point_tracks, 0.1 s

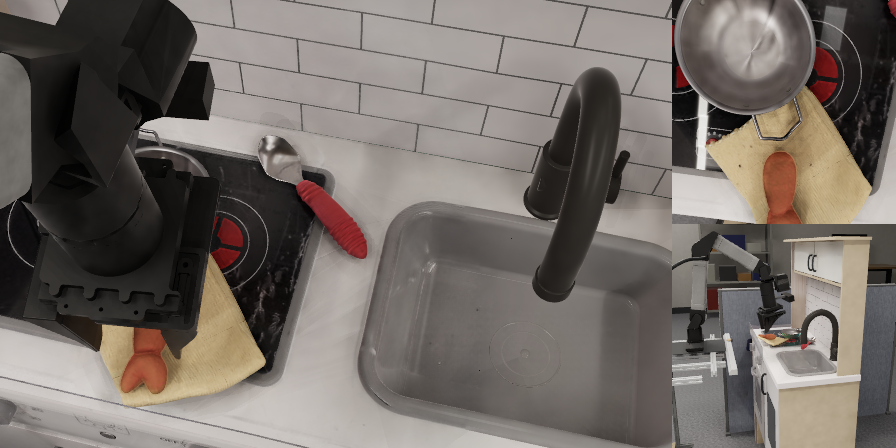R -132 78 547, 0 38 93, 100 9 -4, 52. Camera 632, 0 -53 -85
0: (83.7, 286.2, 0.436)
1: (81.5, 337.0, 0.549)
2: (189.5, 347.1, 0.546)

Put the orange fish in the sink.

0: (95.0, 268.8, 0.452)
1: (93.4, 315.0, 0.567)
2: (198.0, 318.4, 0.565)
